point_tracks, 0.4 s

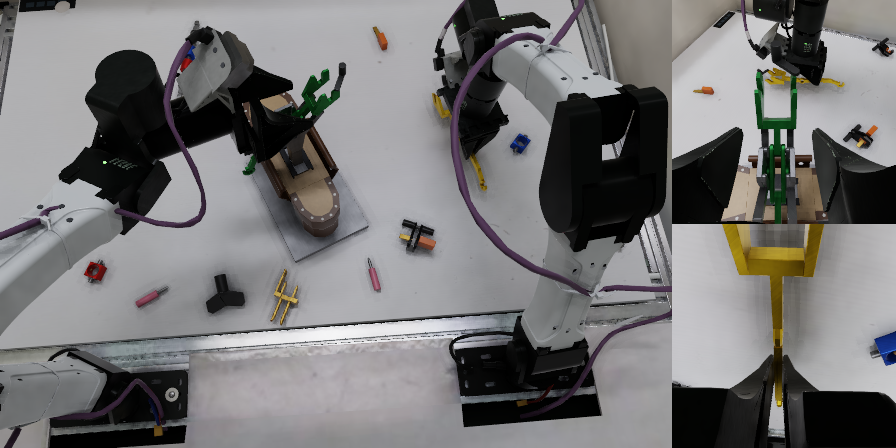R 225 -129 860, 0 29 96, 95 -29 9, 6. L -55 -154 639, 89 -39 23, 44 84 -31, 60. Camera 804, -1 -33 -94
0: (488.4, 113.0, 0.745)
1: (460.9, 150.3, 0.859)
2: (475.1, 146.1, 0.861)
10: (202.7, 135.4, 0.612)
11: (306.4, 127.2, 0.627)
12: (280.0, 78.8, 0.652)

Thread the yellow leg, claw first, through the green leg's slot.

0: (492.4, 103.8, 0.722)
1: (464.9, 140.2, 0.837)
2: (476.1, 136.9, 0.839)
10: (202.6, 135.2, 0.611)
11: (306.5, 127.2, 0.627)
12: (280.0, 78.7, 0.652)
